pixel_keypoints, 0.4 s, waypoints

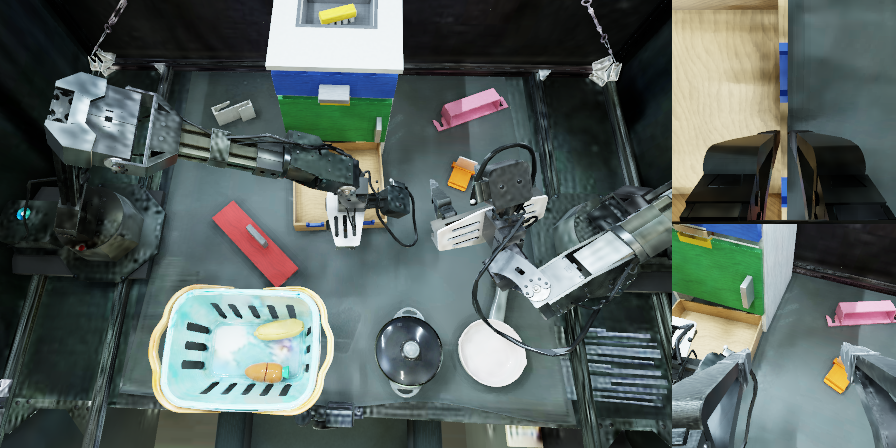R 182 -69 602, -23 -71 67, 96 -30 1, 64. L 5 1 800, -1 34 94, 4 94 -33, 5. Camera 777, -1 -34 -94

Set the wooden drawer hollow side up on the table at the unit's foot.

R659518498591445498647420499 L498455497499498498498486496
